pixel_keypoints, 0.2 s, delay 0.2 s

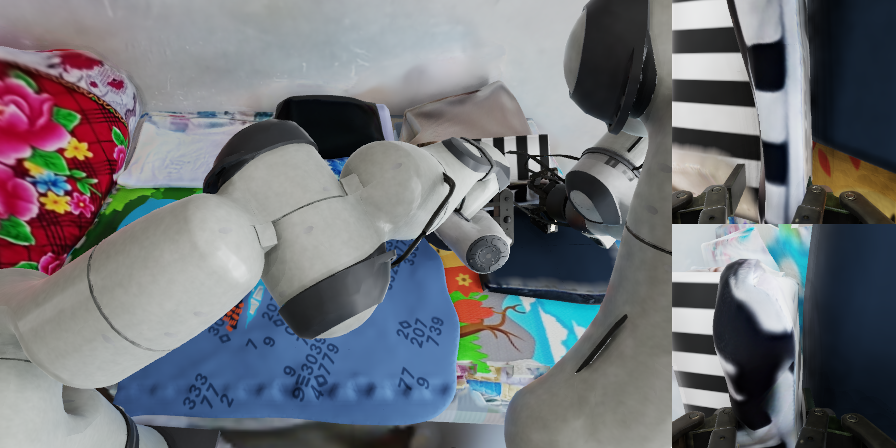R 434 -62 990, -22 -16 96, 9 98 18, 44. L 278 -54 1019, 11 -28 95, 13 95 27, 48. Camera 772, 1 -68 -74

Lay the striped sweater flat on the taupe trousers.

R725467499687452503688465495 L624488501616475495616462507
